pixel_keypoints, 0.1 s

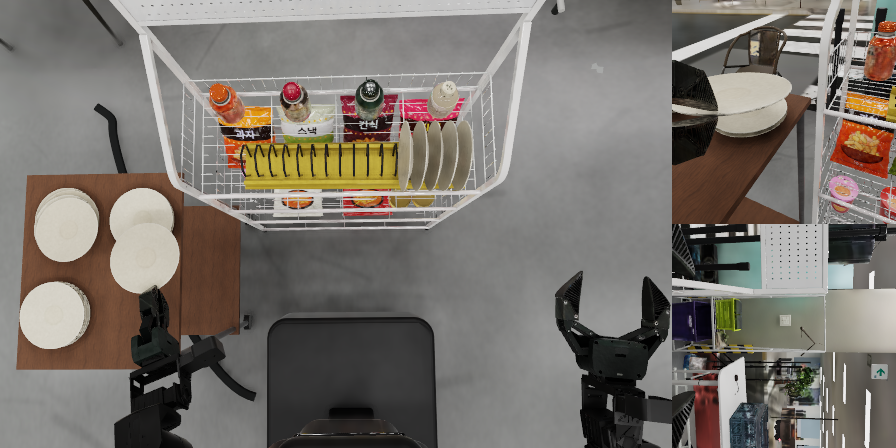R 426 61 715, 9 -99 10, 100 8 -5, 94. L -379 142 975, -29 -70 65, 26 60 76, 4. Camera 1097, -4 -10 -99

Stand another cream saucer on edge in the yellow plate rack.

R773677500 L323674501323603499319597503
